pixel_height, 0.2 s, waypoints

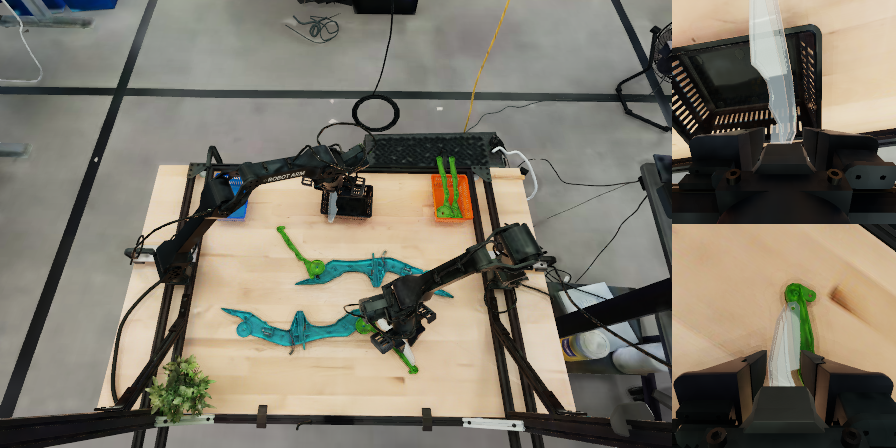R 193 1017 105, 16 83 -54, -84 -18 -52, 26. L 4 967 568, 9 94 34, -97 1 23, 38. Camera 1035, 1 91 42, 100 -1 0

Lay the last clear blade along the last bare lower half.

R405347018500500500474 L335187066500500500462
